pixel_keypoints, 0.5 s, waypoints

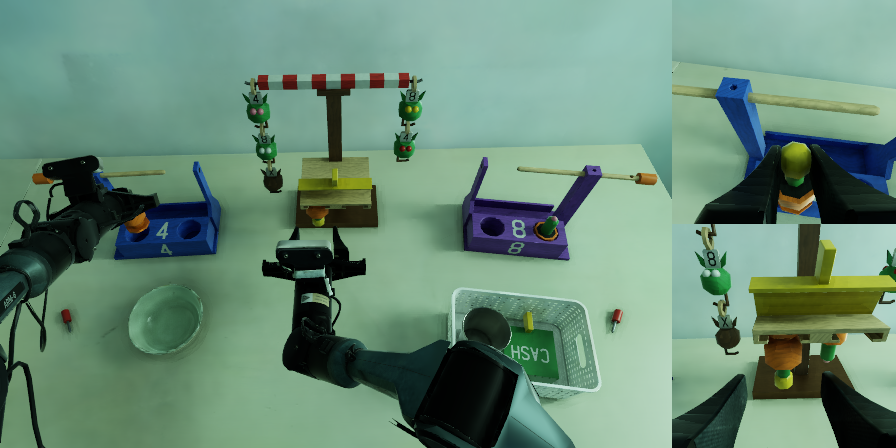R -34 19 752, 0 -72 70, 100 -1 -2, 58. L -376 -45 769, -11 -31 94, 98 -18 6, 23. Camera 766, -2 -56 -83

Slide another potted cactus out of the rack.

R475604506457517505500517505 L258494528294466526275471526
